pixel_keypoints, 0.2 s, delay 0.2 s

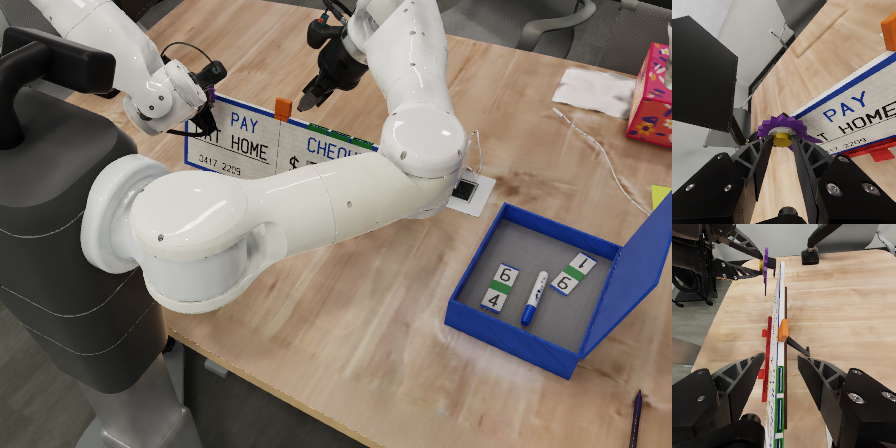R -42 -214 1199, -55 42 72, 44 -59 68, 42. L -253 -235 1237, 0 -21 98, 56 81 18, 21. Camera 1009, 0 -67 -74

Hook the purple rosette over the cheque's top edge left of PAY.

R516258499469332498486306501 L351306503368310502361297505
